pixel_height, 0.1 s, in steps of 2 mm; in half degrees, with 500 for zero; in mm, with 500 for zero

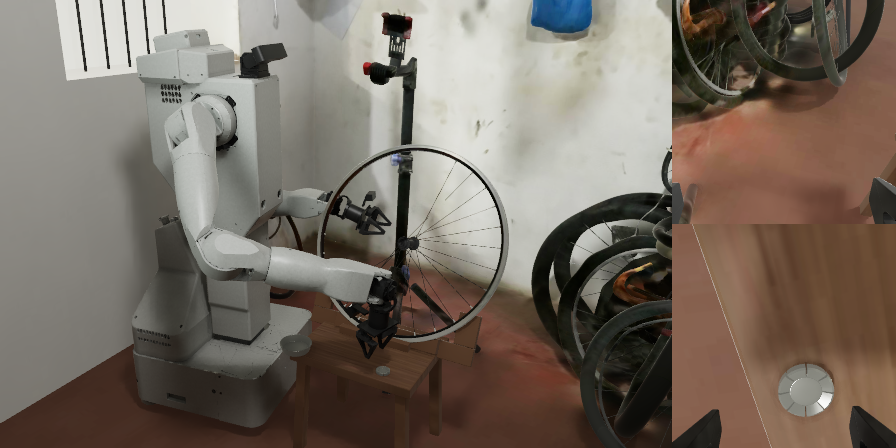R 110 914 1458, -8 99 10, 70 -1 71, 62. L 174 733 1970, 89 33 -31, -34 2 -94, 89. Camera 1353, 0 34 94, 100 0 0

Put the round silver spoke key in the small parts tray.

R383354214496485498499 L385227311
